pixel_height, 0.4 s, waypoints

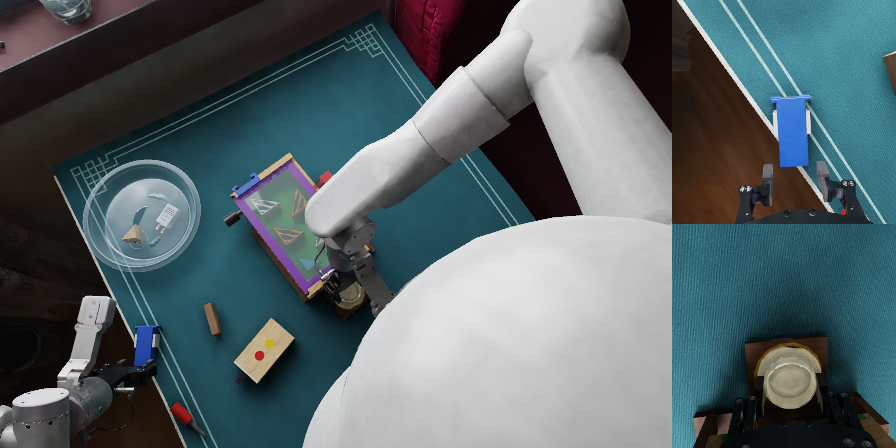R 23 881 113, 6 96 -26, -78 -11 -61, 47. L -357 856 -30, 0 97 26, 100 0 0, 42. Camera 916, 0 97 26, 100 0 0

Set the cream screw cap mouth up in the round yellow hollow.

R347290030511499493489 L134367060500500500501
